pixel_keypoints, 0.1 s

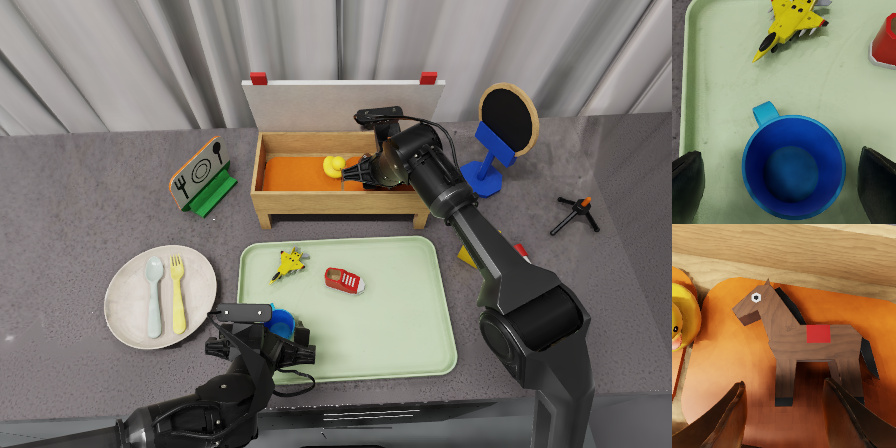R 84 -92 774, -8 3 100, 99 -14 8, 40. L -105 174 677, 4 -15 99, 100 7 -3, 84. Camera 722, -1 -53 -85

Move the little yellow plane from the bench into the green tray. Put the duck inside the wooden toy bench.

R557412525529431522557426521 L422706525472657519408650522
